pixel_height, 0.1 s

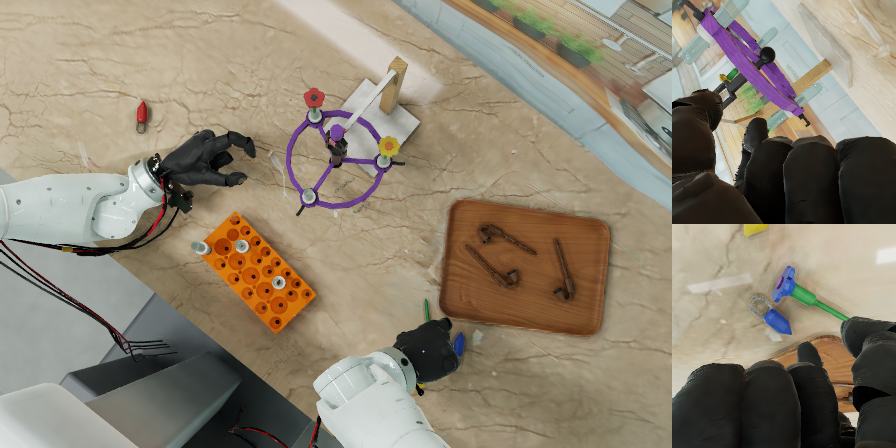R 158 1225 -68, -5 98 19, -100 -3 -8, 26, tips -28 -116 187, -10 -154 199, -24 -119 109, -11 -114 98, 0 -120 88. L -145 1174 224, 93 0 -38, 38 0 93, 26, tips -42 135 200, -33 162 194, -32 128 106, -16 126 95, -5 130 83. Camera 1292, 0 99 11, 100 0 0

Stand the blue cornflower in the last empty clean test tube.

R429342061498500499502t501499500i500500500 L247165119500500500502t500500500i500500500
